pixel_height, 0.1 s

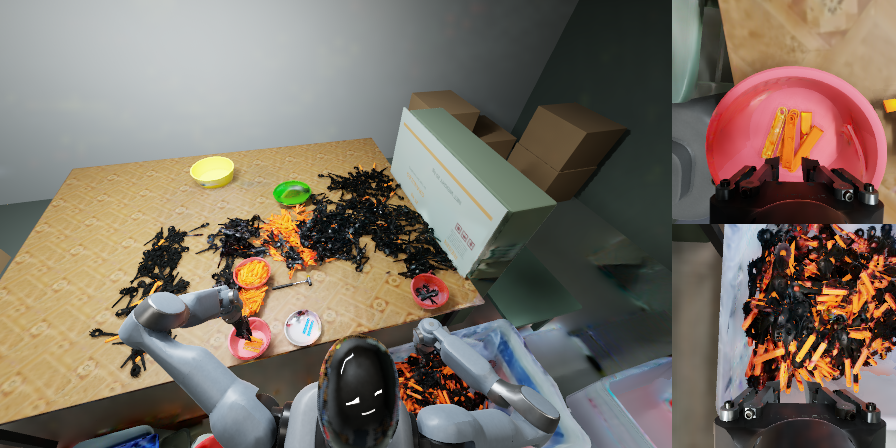R 416 1304 450, 10 99 2, 27 -1 -96, 24. L -330 1236 503, 21 98 -7, -9 9 99, 23. Camera 1310, 2 71 70, 100 -3 0

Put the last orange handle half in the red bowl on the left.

R419358005500500500501 L249333123500500500501
